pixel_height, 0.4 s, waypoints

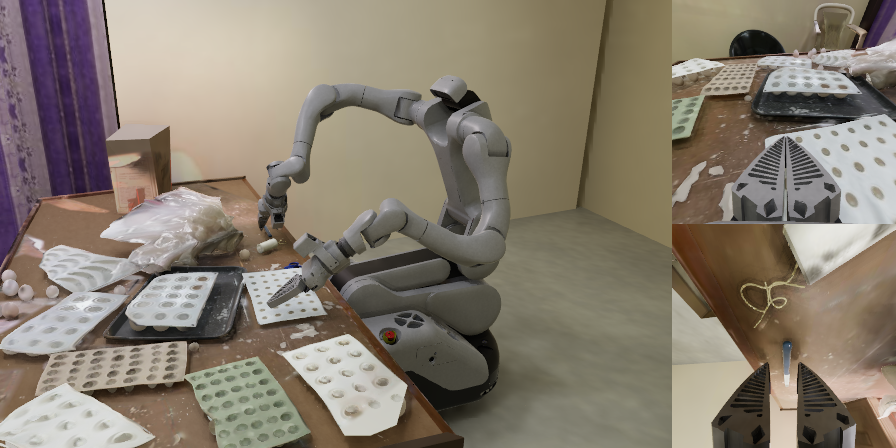R -250 774 2093, -19 75 64, -96 0 -29, 49. L -171 749 1432, -78 62 -6, -8 0 100, 0. Camera 802, 0 34 94, 100 0 0

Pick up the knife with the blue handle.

R268228023500499501501 L273303053
